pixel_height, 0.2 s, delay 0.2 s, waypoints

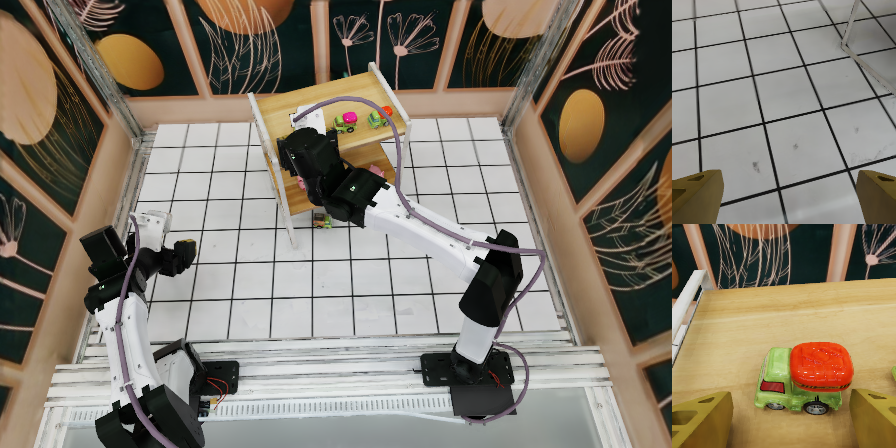R -64 615 565, -23 30 92, 97 -1 24, 59. L -358 794 428, 20 58 79, 97 -2 -23, 67. Camera 967, 0 86 51, 100 0 0

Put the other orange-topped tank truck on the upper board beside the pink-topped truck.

R329165363489500498499 L174241173500500500501
